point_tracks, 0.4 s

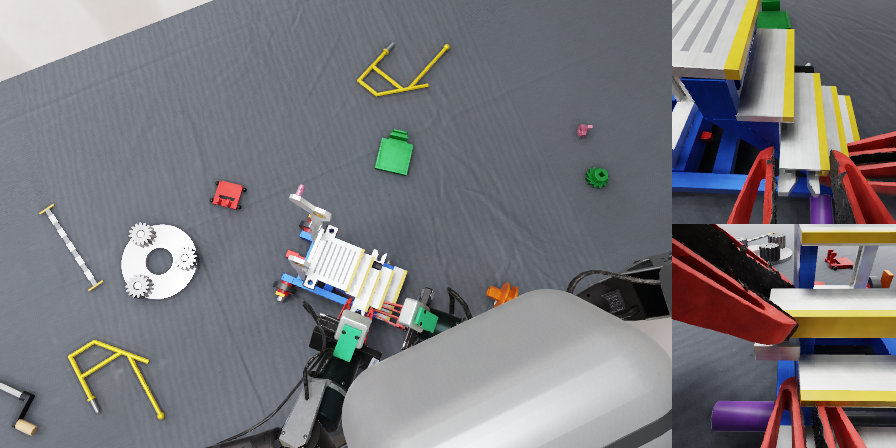R 71 144 869, -90 -29 34, 37 -90 21, 8. L 37 143 823, 33 -67 67, 93 36 -11, 26. Camera 923, 0 -23 -97
0: (444.8, 332.6, 0.828)
1: (374.4, 315.1, 0.866)
2: (380.1, 300.0, 0.872)
10: (333.8, 375.5, 0.743)
11: (371.7, 317.0, 0.821)
12: (345.6, 306.4, 0.826)

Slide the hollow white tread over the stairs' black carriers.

0: (444.7, 332.6, 0.828)
1: (375.1, 312.9, 0.867)
2: (379.2, 302.0, 0.871)
10: (335.1, 372.2, 0.745)
11: (365.4, 311.1, 0.823)
12: (354.0, 306.5, 0.825)
